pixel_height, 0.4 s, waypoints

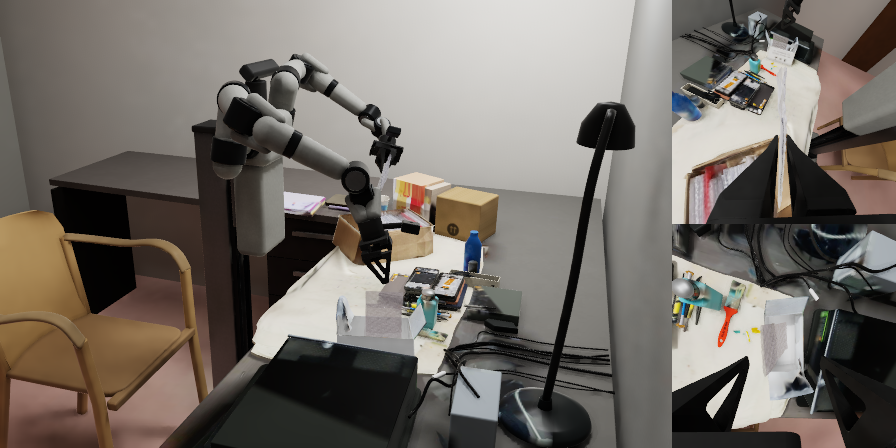R 114 628 1380, 29 94 -20, -10 -17 -98, 87. L 154 552 2015, -14 53 -84, -97 -24 1, 10. Camera 846, 0 34 94, 100 0 0

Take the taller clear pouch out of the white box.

R385275217500499500501 L384169290484474516490
